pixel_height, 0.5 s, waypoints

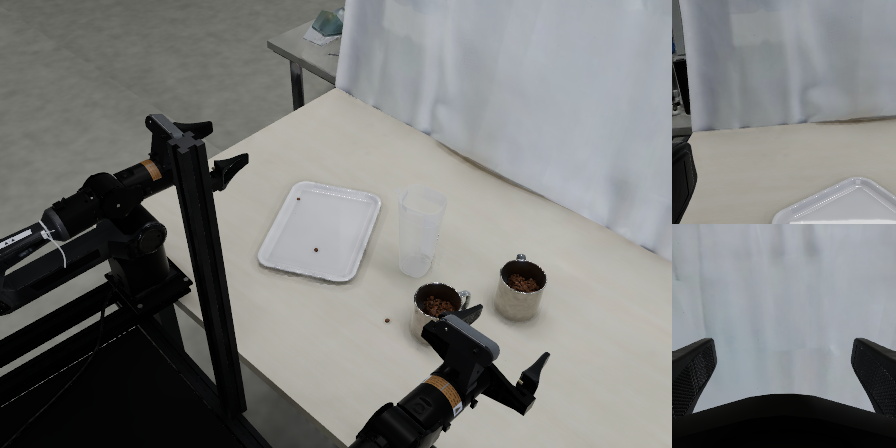R 228 737 568, 71 9 70, -70 -4 71, 100. L -197 727 980, 74 4 67, 66 9 -74, 100. Camera 967, 0 68 73, 100 0 0

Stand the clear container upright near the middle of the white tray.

L239141251488513512500
